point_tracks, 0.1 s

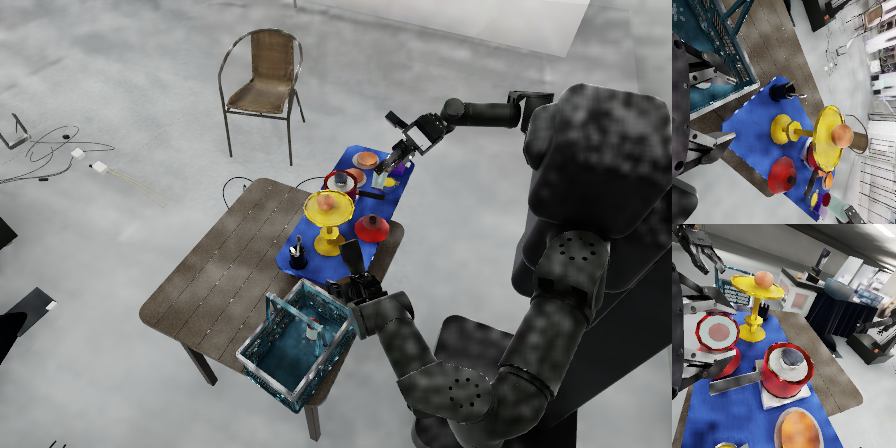R 144 -170 1318, -75 64 17, 26 5 97, 48. L 15 152 1096, -32 -6 95, 91 -31 29, 63. Camera 1192, 0 -66 -75
0: (409.0, 147.2, 1.298)
1: (378.7, 170.1, 1.286)
2: (381.8, 173.7, 1.351)
10: (358.1, 289.4, 0.982)
11: (355.3, 274.7, 1.108)
12: (327.6, 285.6, 1.084)

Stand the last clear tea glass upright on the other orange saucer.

0: (407.4, 141.6, 1.313)
1: (378.5, 165.8, 1.337)
2: (380.0, 166.3, 1.358)
10: (349.5, 291.4, 0.995)
11: (346.7, 280.9, 1.121)
12: (320.8, 293.6, 1.095)
